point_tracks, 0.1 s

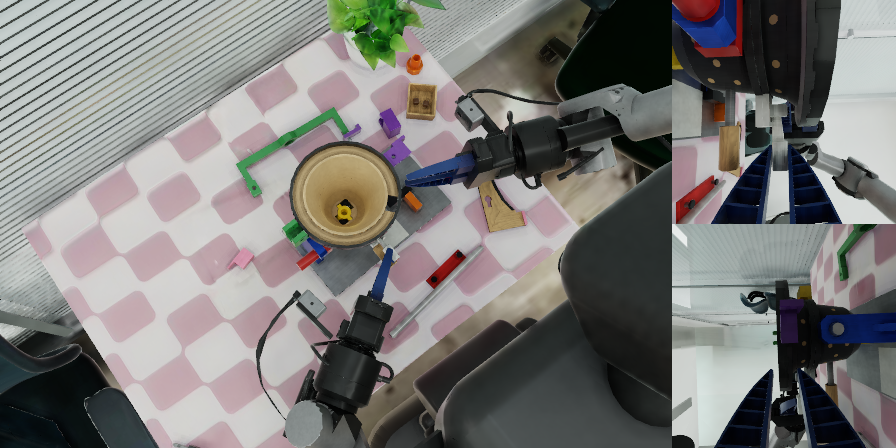R 124 -68 1005, -97 24 -4, 2 24 97, 24. L 84 54 1002, 35 -91 23, 1 -24 -97, 15. Camera 1120, 0 -25 -97
0: (488.3, 162.8, 1.010)
1: (416.5, 176.5, 0.983)
2: (413.7, 185.0, 1.026)
10: (363.6, 331.3, 0.975)
11: (390.3, 256.6, 0.986)
12: (388.3, 260.7, 1.019)

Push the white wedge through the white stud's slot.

0: (488.3, 162.7, 1.009)
1: (416.5, 176.4, 0.983)
2: (413.7, 184.9, 1.026)
10: (362.0, 329.5, 0.977)
11: (388.2, 255.9, 0.994)
12: (387.1, 258.3, 1.014)
